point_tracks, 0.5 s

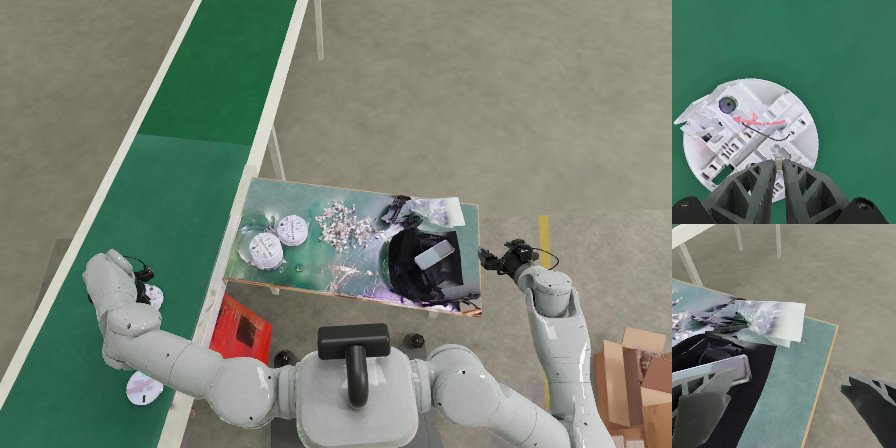R 460 69 1189, -18 -41 89, 98 -18 11, 79. L -611 253 1315, 0 50 87, 77 55 -32, 4. Camera 1299, -2 -49 -87
0: (518.3, 269.1, 1.082)
1: (478.6, 251.1, 1.183)
2: (510.5, 244.8, 1.194)
10: (129.2, 289.4, 1.211)
11: (147.8, 305.2, 1.311)
12: (143.3, 300.7, 1.319)

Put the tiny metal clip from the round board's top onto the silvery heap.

0: (518.3, 269.3, 1.082)
1: (478.6, 251.2, 1.183)
2: (510.4, 244.9, 1.194)
10: (126.4, 281.7, 1.173)
11: (145.7, 298.2, 1.274)
12: (141.7, 294.3, 1.281)
